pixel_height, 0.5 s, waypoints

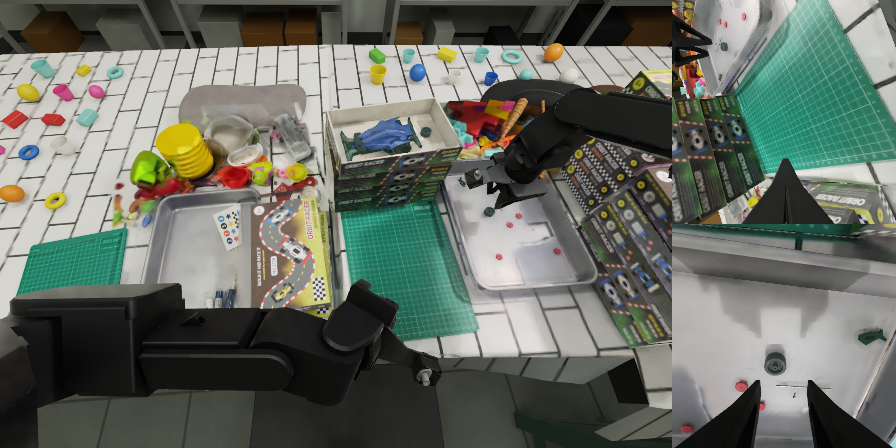R 334 527 356, -2 100 2, -18 -3 98, 35. L 71 468 121, 47 69 55, -31 71 -63, 0. Base. Camera 580, -1 87 49, 100 1 0

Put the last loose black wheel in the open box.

R490209017498500499501 L384303112500500500500 B500500500
